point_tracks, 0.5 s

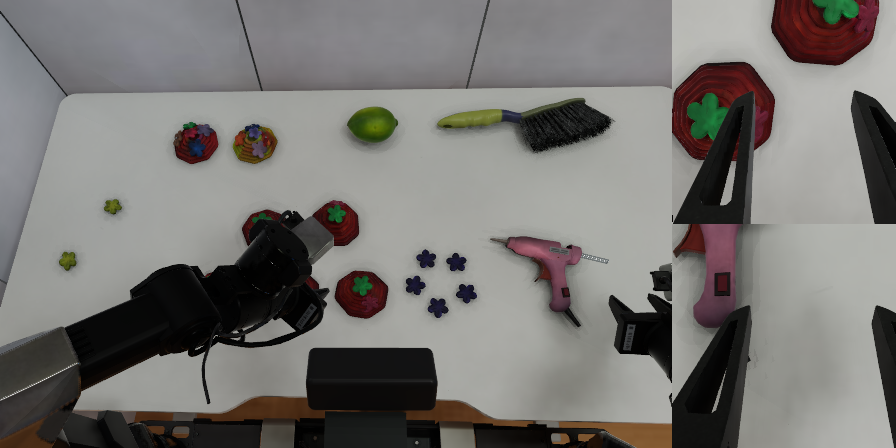R 404 106 734, 3 -39 92, 100 -3 -4, 49. L -33 79 737, 45 -4 89, 71 63 -33, 40. Camera 846, -5 -42 -91
0: (685.4, 356.6, 0.623)
1: (609.1, 302.8, 0.735)
2: (661.3, 301.5, 0.732)
10: (261.3, 296.5, 0.630)
11: (327.3, 297.3, 0.727)
12: (296.8, 268.2, 0.747)

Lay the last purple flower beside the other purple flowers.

0: (685.3, 356.7, 0.623)
1: (608.7, 302.8, 0.735)
2: (661.7, 301.5, 0.732)
10: (250.7, 299.9, 0.621)
11: (318.6, 298.2, 0.719)
12: (286.9, 269.5, 0.738)
